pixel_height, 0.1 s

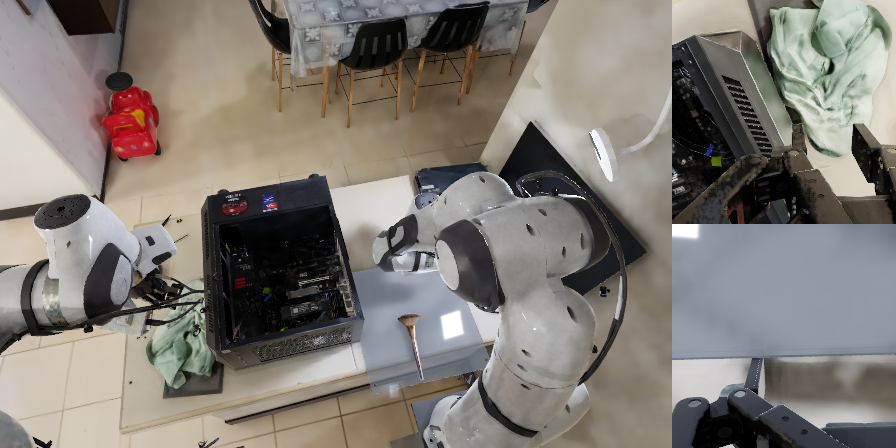R 213 1042 524, -1 100 7, -98 0 -20, 88. L -360 748 276, 0 100 0, -99 0 16, 36. Camera 1041, 0 85 53, 100 0 0

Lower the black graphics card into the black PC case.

R404265000499500499500 L165302294500500500499
